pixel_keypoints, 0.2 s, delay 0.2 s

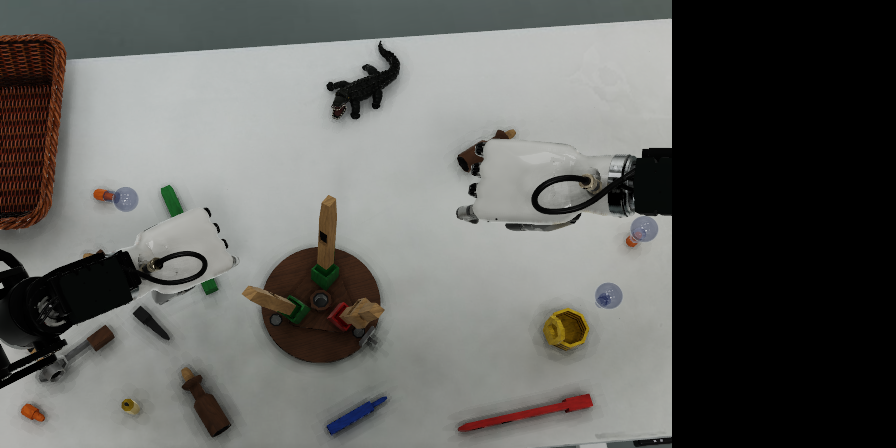R 168 -2 810, -14 60 79, -99 -15 -7, 30, tips -66 117 167, -74 171 184, -68 118 134, -87 121 123, -107 124 112. L -163 68 930, 5 41 91, 86 -48 17, 26, tips 29 116 189, 31 178 200, 38 127 148, 59 132 142, 80 135 135. Camera 931, 0 -38 -93

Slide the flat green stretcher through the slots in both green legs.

R695384500681504500631493500t500501500i500499500 L348528514388569512351599511t500500500i500499500
